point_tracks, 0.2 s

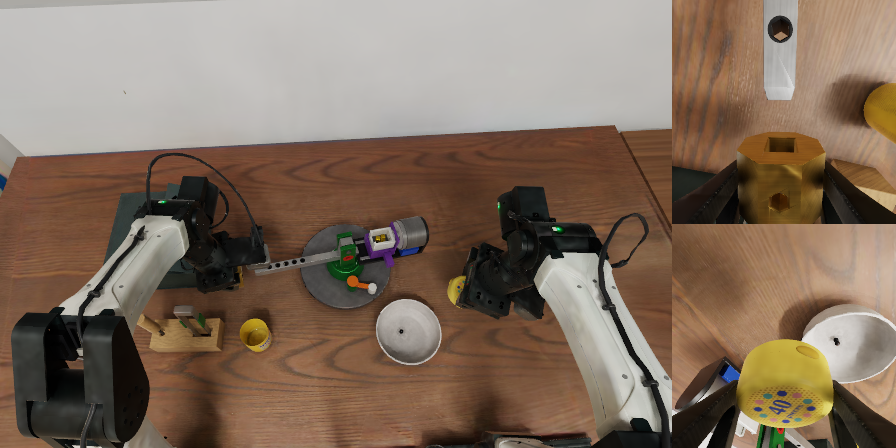R 228 115 686, -19 37 91, -35 84 -41, 53. L -204 102 774, 16 45 88, 25 84 -47, 44. Camera 819, -1 -48 -88
0: (507.3, 272.8, 0.577)
1: (471.4, 271.5, 0.701)
2: (462.4, 309.7, 0.671)
10: (204.2, 252.8, 0.668)
11: (234.0, 291.3, 0.758)
12: (230.0, 261.7, 0.789)

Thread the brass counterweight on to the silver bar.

0: (507.3, 272.8, 0.577)
1: (470.8, 274.1, 0.700)
2: (463.0, 307.1, 0.673)
10: (204.0, 251.8, 0.667)
11: (233.7, 287.5, 0.760)
12: (230.5, 263.6, 0.785)
